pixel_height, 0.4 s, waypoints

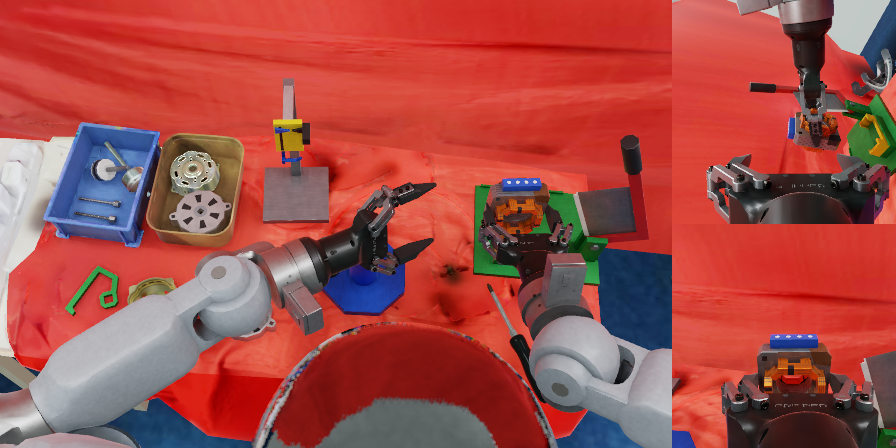R 257 931 517, -2 41 91, 100 0 2, 80. L 133 879 476, 90 8 44, 6 95 -29, 102. Camera 1107, 0 89 46, 100 0 0

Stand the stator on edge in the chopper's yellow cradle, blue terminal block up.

R536222120512512500458
